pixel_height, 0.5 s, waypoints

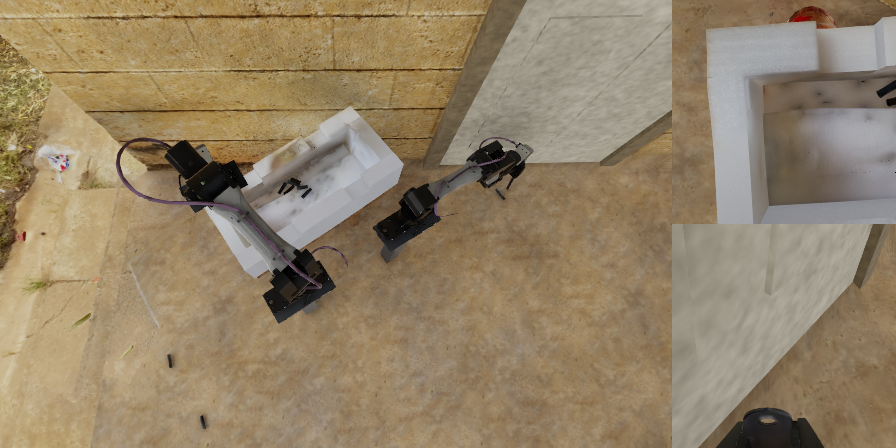R 775 1311 735, 82 29 49, 55 -16 -82, 11. L -304 826 384, -24 88 41, 85 -1 52, 90. Camera 1585, 0 95 32, 100 0 0

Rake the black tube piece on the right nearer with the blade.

R525157289501502499489 L217186759
